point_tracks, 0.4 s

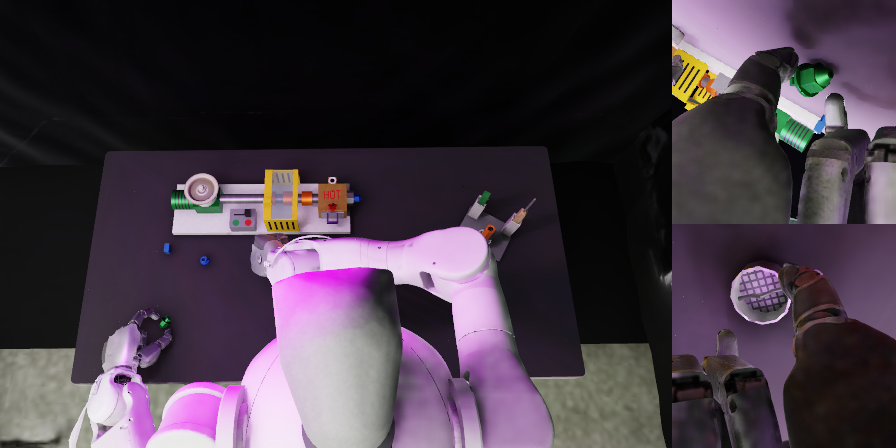R -132 85 1262, 23 -3 97, 87 46 -19, 53, tips -55 -62 202, -52 -126 202, -28 -77 98, -6 -78 91, 12 -85 82. L -408 238 1240, 41 -17 89, -74 -64 22, 34, tips -48 75 197, -48 120 197, -26 79 99, -6 81 93, 13 87 83. Camera 1262, 0 -35 -94
0: (262.2, 264.8, 1.145)
1: (267.8, 252.2, 1.269)
2: (293.8, 266.8, 1.255)
3: (-0.055, -0.062, 0.202)
4: (-0.052, -0.126, 0.202)
5: (-0.028, -0.077, 0.098)
6: (-0.006, -0.078, 0.091)
7: (0.012, -0.085, 0.082)
10: (122.4, 344.7, 1.133)
11: (154.4, 317.8, 1.246)
12: (169.8, 333.6, 1.234)
13: (-0.048, 0.075, 0.197)
14: (-0.048, 0.120, 0.197)
15: (-0.026, 0.079, 0.099)
16: (-0.006, 0.081, 0.093)
17: (0.013, 0.087, 0.083)

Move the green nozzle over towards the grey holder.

0: (262.2, 264.7, 1.145)
1: (267.4, 252.0, 1.269)
2: (294.3, 267.1, 1.254)
3: (-0.055, -0.063, 0.202)
4: (-0.052, -0.125, 0.201)
10: (122.7, 344.0, 1.136)
11: (154.6, 317.1, 1.249)
12: (170.3, 333.5, 1.237)
